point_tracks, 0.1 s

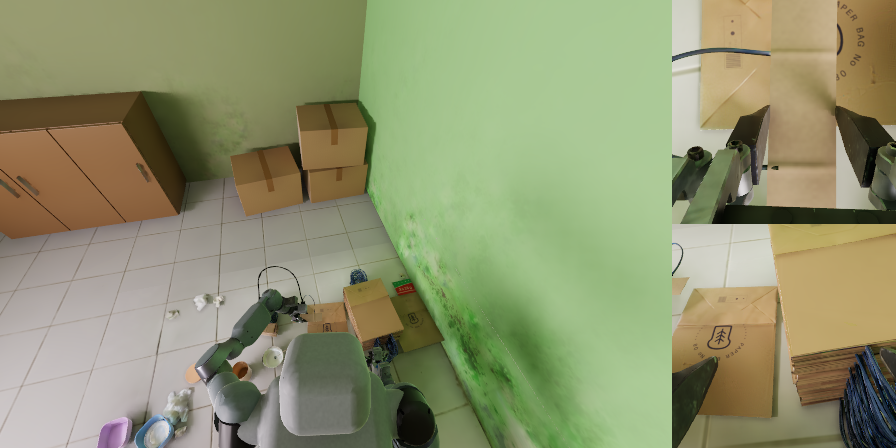R 151 576 1228, -18 -22 96, 98 -11 16, 101. L -163 513 1425, 47 53 70, 6 78 -63, 43. Camera 1545, 3 -66 -75
0: (376.2, 364.3, 1.113)
1: (355.5, 347.9, 1.219)
2: (380.1, 343.2, 1.238)
10: (293.5, 310.9, 1.340)
11: (306.3, 323.2, 1.405)
12: (306.4, 311.7, 1.444)

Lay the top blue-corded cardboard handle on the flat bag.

10: (300.3, 311.2, 1.351)
11: (312.7, 322.6, 1.418)
12: (312.5, 312.4, 1.454)
